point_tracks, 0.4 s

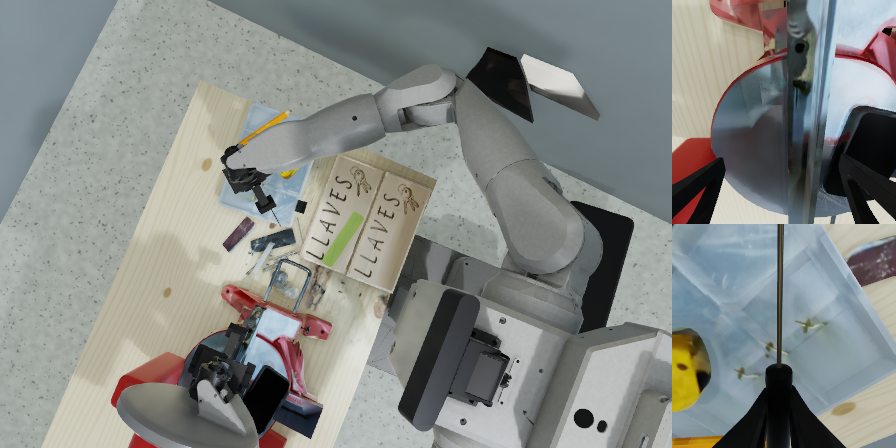R -209 -119 1419, 0 5 100, -87 48 -2, 16. L -255 324 1303, -5 7 100, 92 39 2, 89. Camera 1494, 0 -5 -100
0: (245.3, 169.9, 1.299)
1: (259.3, 173.5, 1.419)
2: (246.9, 180.3, 1.418)
10: (217.4, 374.2, 1.183)
11: (247.7, 373.0, 1.304)
12: (204.2, 354.7, 1.302)

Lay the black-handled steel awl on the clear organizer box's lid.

0: (247.1, 172.1, 1.314)
1: (264.9, 172.9, 1.435)
2: (244.9, 184.1, 1.434)
10: (217.3, 374.1, 1.183)
11: (247.6, 373.0, 1.304)
12: (204.1, 354.7, 1.302)
